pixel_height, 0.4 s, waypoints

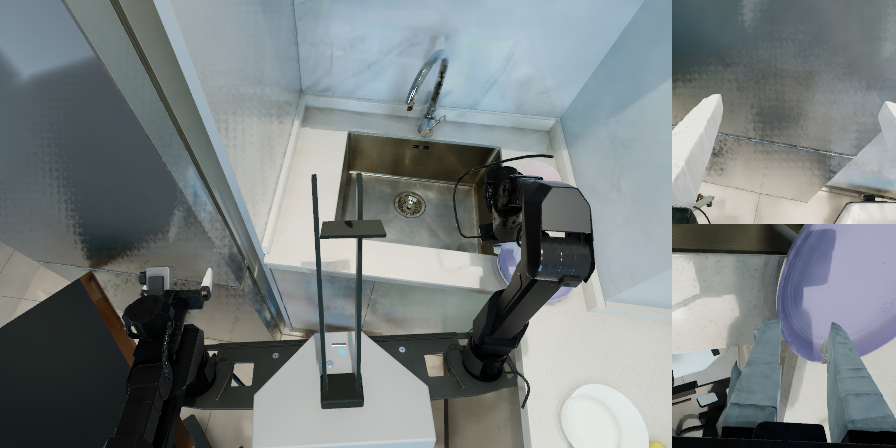R 425 818 394, 35 94 -2, 94 -35 -5, 28. L -327 764 305, -7 36 93, 100 5 6, 101. Camera 904, 1 87 50, 100 -1 0

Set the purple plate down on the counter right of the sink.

R504255076499499498499
